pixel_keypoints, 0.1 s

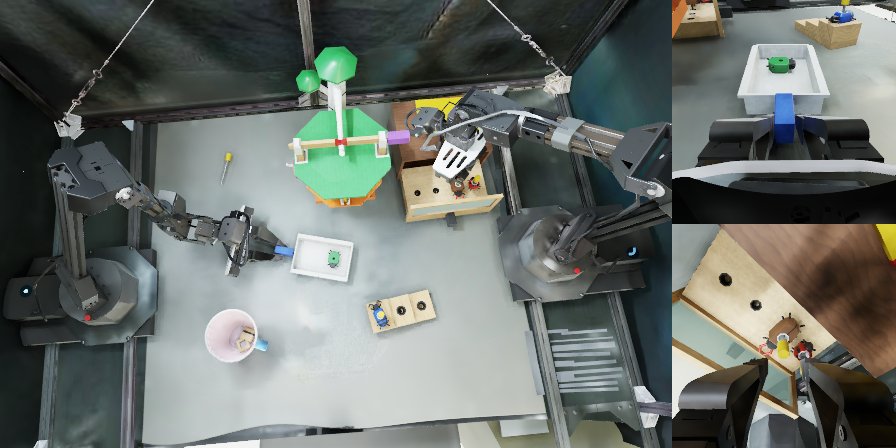R 266 -104 977, 17 40 90, 63 -75 21, 27. L -120 60 1031, 94 26 24, -19 94 -28, 16. Camera 1019, -1 -28 -96

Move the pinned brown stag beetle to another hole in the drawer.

R631381502619441501633414502 L392520500445547502447534498
